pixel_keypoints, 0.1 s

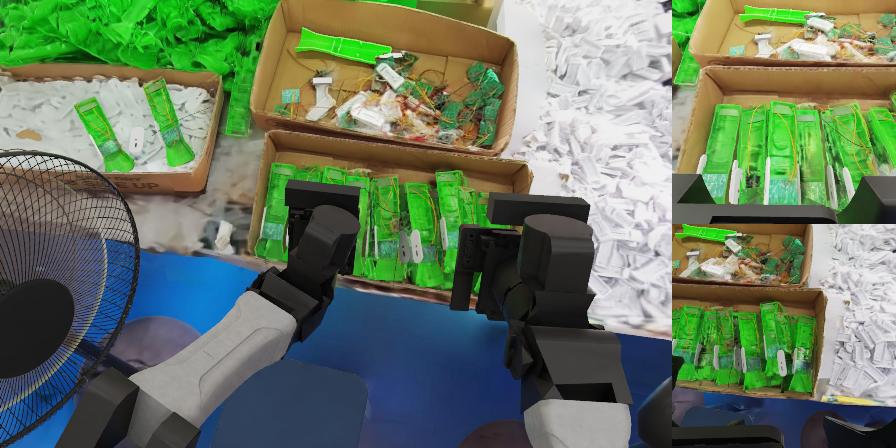R 193 72 717, 4 -34 94, 100 6 -2, 74. L -15 25 881, 10 -49 87, 99 11 -5, 42. Camera 891, 2 -47 -88

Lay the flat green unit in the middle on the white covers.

R682663500619585500696592500 L483597526510535525472529524
